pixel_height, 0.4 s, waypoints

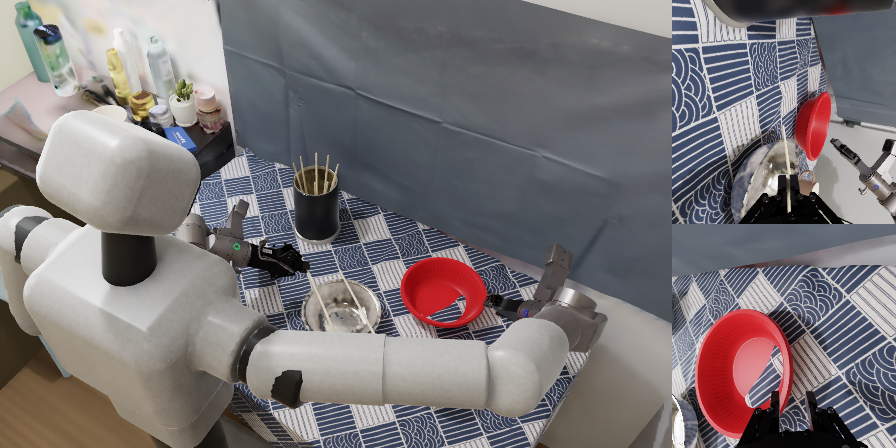R 330 1070 762, -25 75 61, 82 50 -29, 26. L -66 1049 852, 86 49 16, 48 -87 12, 3. Camera 1154, 0 73 68, 100 0 0

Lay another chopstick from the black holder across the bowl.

R494307084500499500501 L305273091494500499497
